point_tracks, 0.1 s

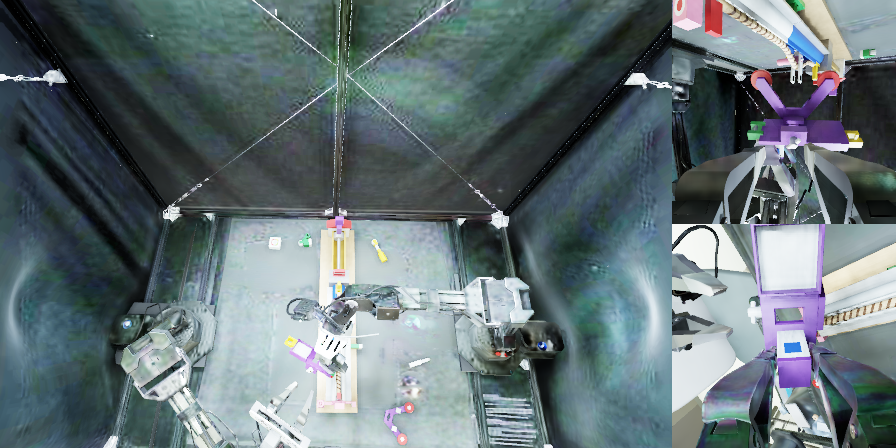R -19 325 914, -27 80 54, 40 -42 81, 22. L -79 398 897, 50 -60 63, -85 -46 25, 33. Camera 1216, 2 -45 -89
0: (342.0, 325.5, 0.849)
1: (324.6, 363.6, 0.897)
2: (331.8, 351.5, 0.931)
10: (272.7, 438.5, 0.822)
11: (294.0, 384.4, 0.904)
12: (312.4, 397.0, 0.891)

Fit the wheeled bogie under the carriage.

0: (338.6, 315.5, 0.867)
1: (324.2, 352.2, 0.919)
2: (327.4, 346.7, 0.936)
10: (275.4, 437.8, 0.817)
11: (296.9, 384.7, 0.903)
12: (315.0, 396.7, 0.888)
